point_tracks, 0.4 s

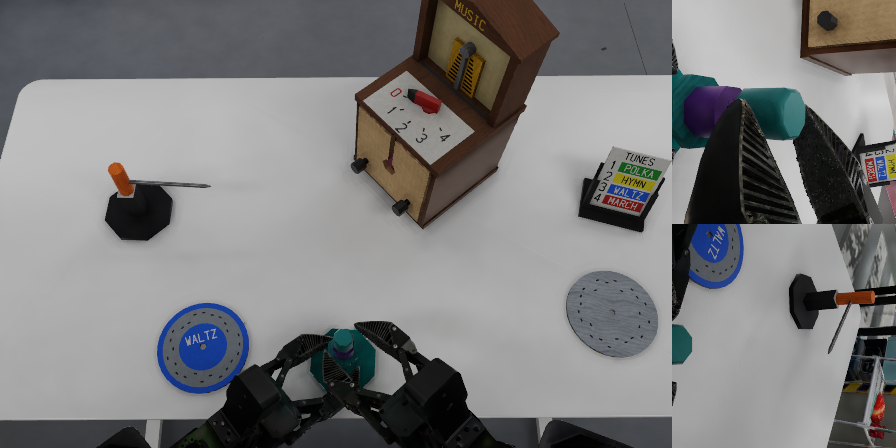R 10 147 759, -59 -42 68, 75 -59 29, 47. L 9 181 830, 69 -35 64, 65 68 -33, 46. Camera 858, -1 -44 -90
0: (408.9, 401.3, 0.676)
1: (323.4, 359.2, 0.749)
2: (363.6, 324.5, 0.768)
10: (276.7, 403.9, 0.754)
11: (358.6, 375.1, 0.819)
12: (326.8, 338.6, 0.841)

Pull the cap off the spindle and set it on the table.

0: (408.9, 401.3, 0.676)
1: (337.2, 347.3, 0.755)
2: (350.4, 336.0, 0.762)
10: (276.2, 403.7, 0.753)
11: (347.3, 362.0, 0.826)
12: (337.4, 350.7, 0.833)
